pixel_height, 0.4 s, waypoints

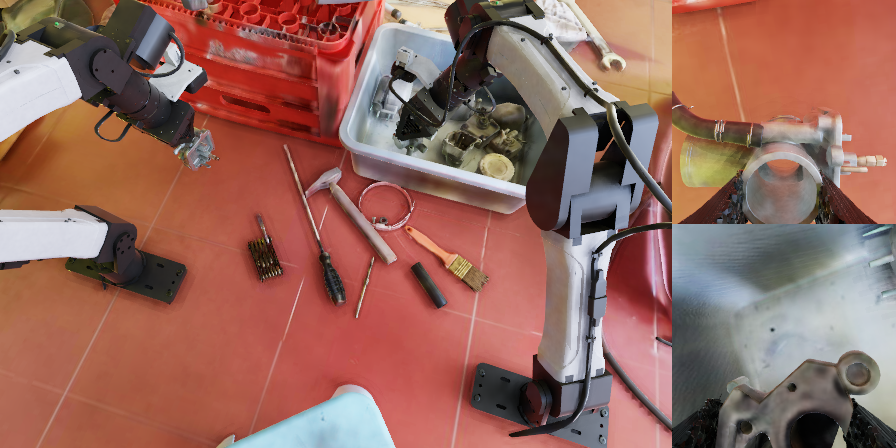R 136 627 474, -47 88 -1, 55 30 78, 58. L -257 597 437, 12 96 27, 88 2 -47, 33. Camera 728, 1 91 41, 100 -1 0

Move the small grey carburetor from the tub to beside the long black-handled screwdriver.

R416100191505521502459 L150117161504506495467
